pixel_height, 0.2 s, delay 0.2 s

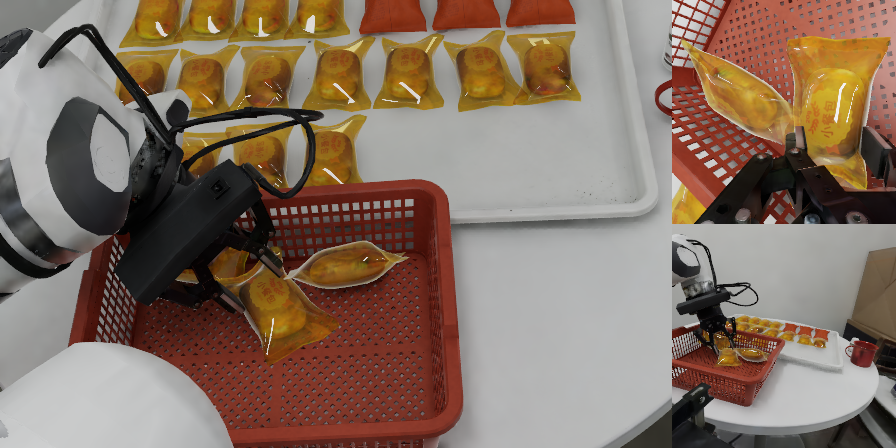R -175 813 614, 42 91 1, -77 36 -52, 47. Camera 855, -9 76 64, 99 12 0

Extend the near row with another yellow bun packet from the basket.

R258291034500498500457
